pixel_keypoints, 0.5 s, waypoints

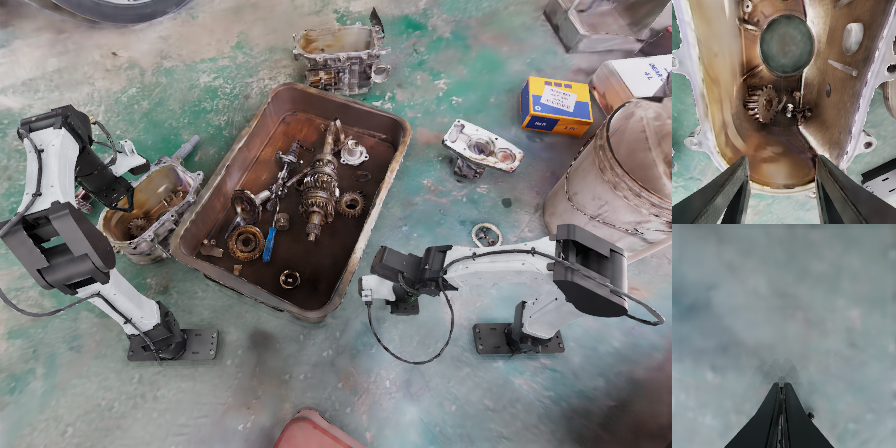R 129 188 922, -25 45 86, -3 -89 46, 3. L -493 -50 876, 1 47 88, 82 50 -27, 44. Camera 928, 0 -47 -88

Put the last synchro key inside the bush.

R553554373528585390528573387 L258422500296477501279459499
